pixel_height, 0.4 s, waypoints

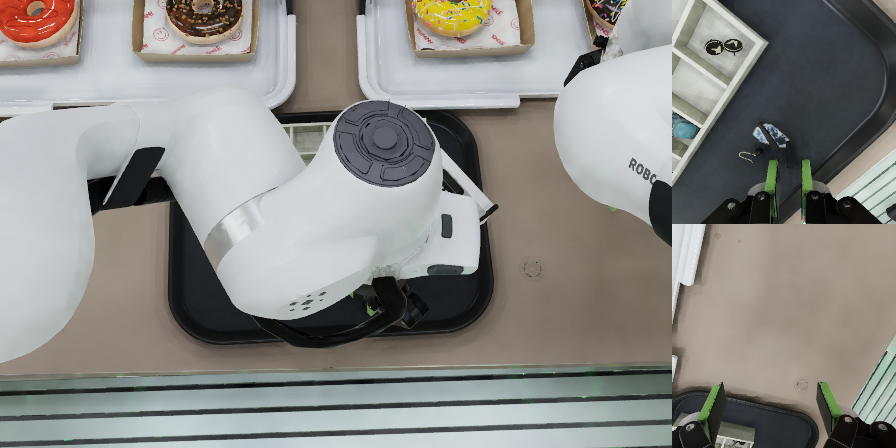R 255 755 360, 0 100 0, 36 0 -93, 83. L 28 841 250, 0 100 -1, 68 -1 -73, 19. Camera 866, -1 93 37, 100 1 0

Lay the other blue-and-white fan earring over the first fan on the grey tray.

R598163112 L368298017501499500499
